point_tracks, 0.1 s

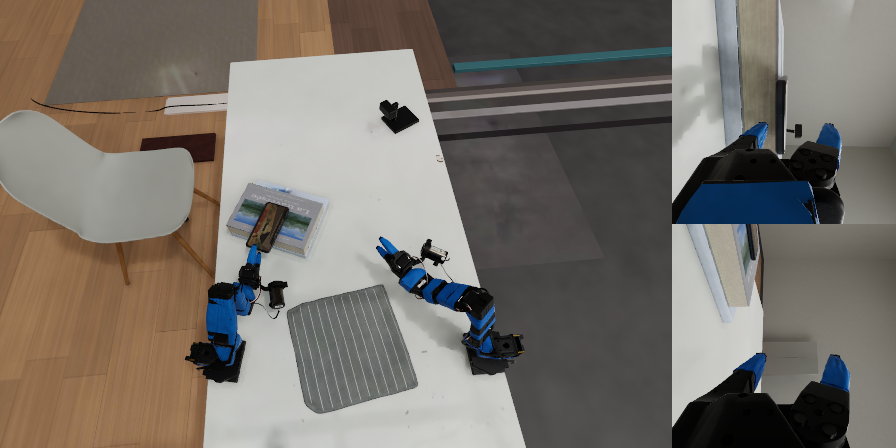R 114 57 952, -71 -62 35, -2 -48 -88, 49. L -213 80 1014, 18 -85 49, -2 -51 -86, 48. Camera 997, -2 -48 -88
0: (417.8, 278.0, 0.910)
1: (379.6, 252.0, 0.982)
2: (382.0, 240.5, 0.922)
10: (244.0, 295.5, 0.955)
11: (254.6, 247.8, 0.985)
12: (259.6, 258.8, 1.043)

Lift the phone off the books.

10: (245.4, 292.4, 0.964)
11: (255.0, 244.8, 0.988)
12: (260.4, 254.9, 1.048)
